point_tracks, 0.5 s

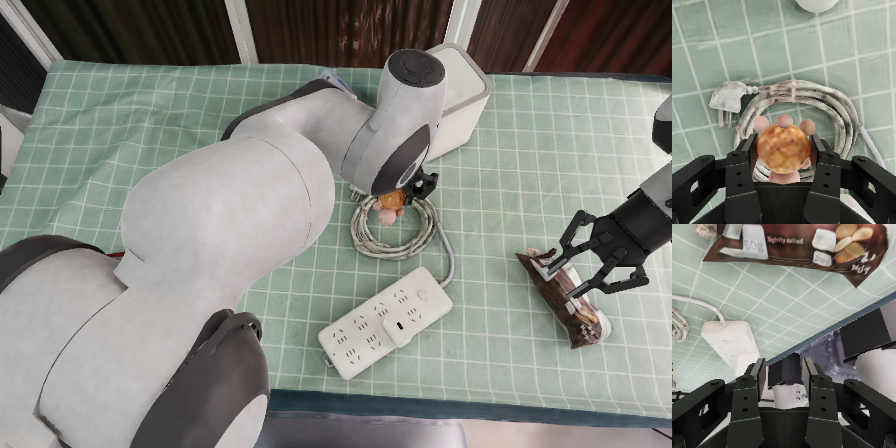R 348 81 740, -61 64 47, 54 76 -36, 34. L 101 -53 884, 2 41 91, 96 25 -13, 45. Camera 863, -2 -41 -91
0: (639.5, 226.4, 0.683)
1: (555.5, 263.5, 0.749)
2: (580.9, 292.5, 0.730)
10: (399.3, 159.1, 0.774)
11: (410.2, 198.8, 0.879)
12: (375.1, 190.0, 0.888)

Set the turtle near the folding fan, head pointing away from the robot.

0: (639.6, 226.4, 0.683)
1: (555.5, 263.5, 0.749)
2: (581.1, 292.5, 0.730)
10: (399.3, 157.6, 0.768)
11: (399.4, 195.2, 0.876)
12: (386.0, 191.8, 0.879)
